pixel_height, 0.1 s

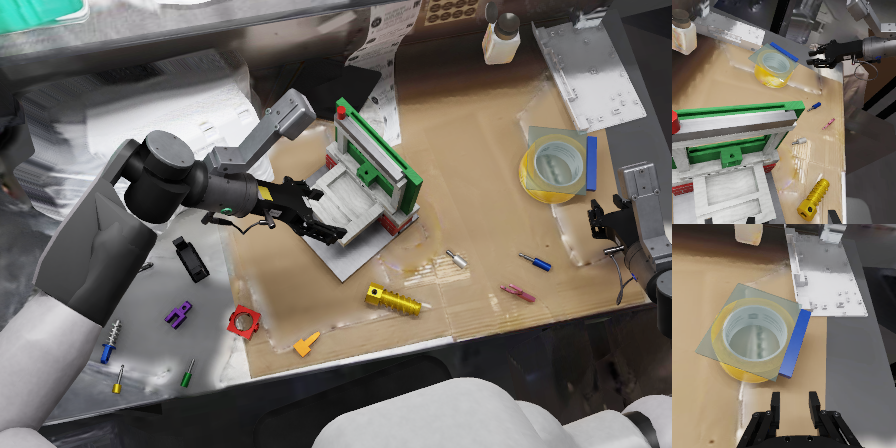R 431 1016 357, -3 67 74, 97 -15 18, 27. L -15 898 304, 71 70 6, 39 -33 -86, 70. Camera 1099, 0 95 30, 100 0 0

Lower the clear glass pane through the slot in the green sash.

R621198088494506532501 L325213200
